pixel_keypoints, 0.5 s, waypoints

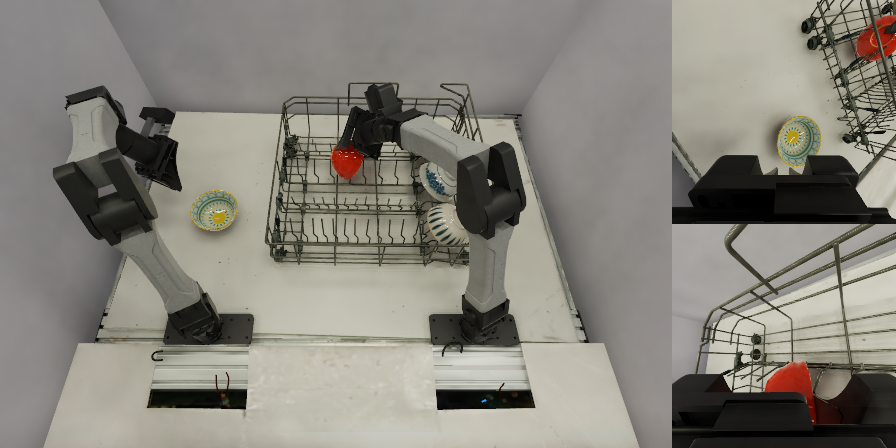R 30 -192 961, -45 -11 89, 84 28 46, 55. L -392 -90 877, 46 30 84, 83 20 -52, 16. Camera 858, 0 -49 -87

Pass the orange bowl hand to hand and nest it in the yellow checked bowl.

R537378472505376480516385464 L295414502346448499336444504
